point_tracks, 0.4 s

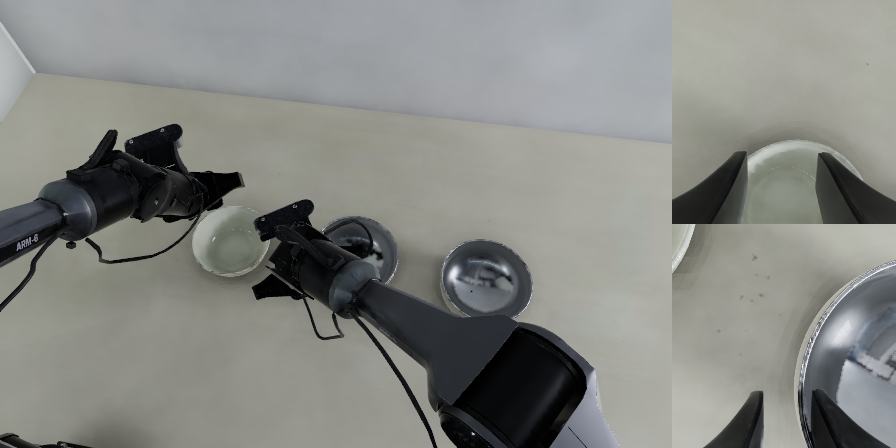R -34 79 723, 1 19 98, 93 -36 6, 25. L -206 -40 729, 7 1 100, 96 -27 -7, 36. Camera 728, 0 -50 -86
0: (308.5, 267.7, 0.605)
1: (300.1, 280.9, 0.721)
2: (327.7, 270.1, 0.724)
10: (169.8, 192.3, 0.609)
11: (219.7, 193.3, 0.727)
12: (185.9, 203.3, 0.731)

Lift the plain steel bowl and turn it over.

0: (380.1, 253.9, 0.548)
1: (348.2, 272.3, 0.661)
2: (384.4, 258.1, 0.669)
10: (169.8, 192.2, 0.609)
11: (220.0, 193.2, 0.727)
12: (185.7, 203.3, 0.731)
